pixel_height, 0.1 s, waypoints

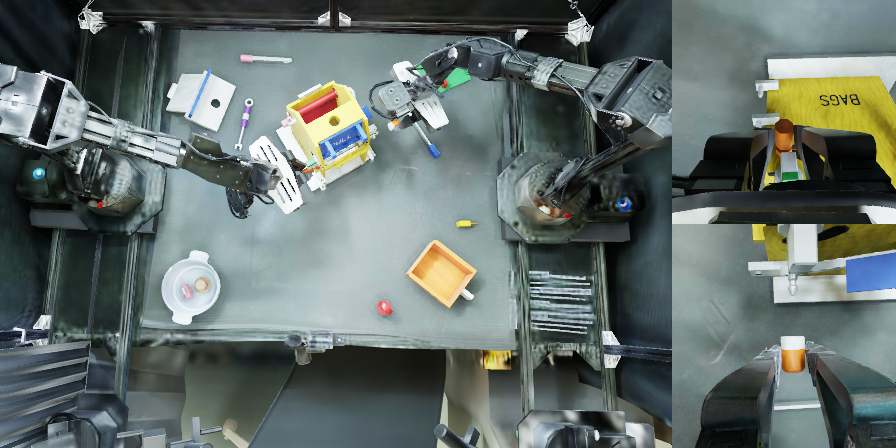R 133 955 401, -42 88 -24, -51 -1 86, 15. L -56 947 291, 40 87 27, -50 -4 86, 14. Camera 1064, 1 98 19, 100 -1 0

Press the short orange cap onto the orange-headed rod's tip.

R391123110496503498485 L305172117500500498486
